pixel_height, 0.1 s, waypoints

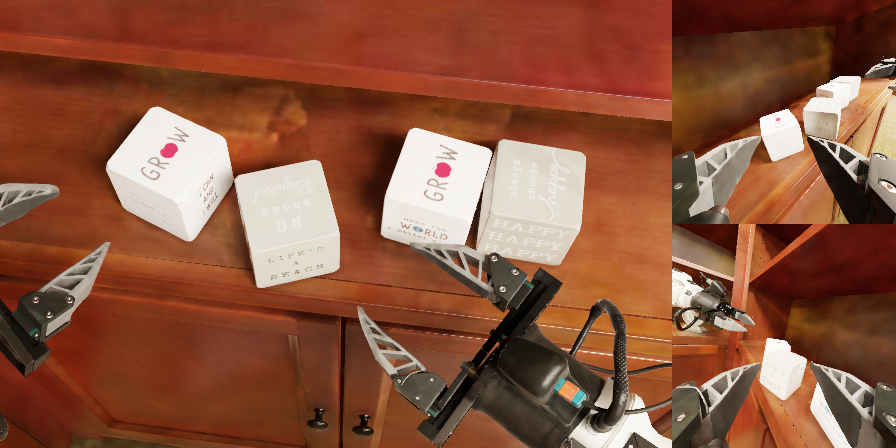R 44 582 251, -78 -2 63, 62 -19 76, 69. L -203 575 298, 63 30 71, 69 20 -70, 65. Camera 681, 0 88 47, 100 0 0

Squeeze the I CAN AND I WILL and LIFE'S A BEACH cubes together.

R373284076501504489499 L080210091493507511499
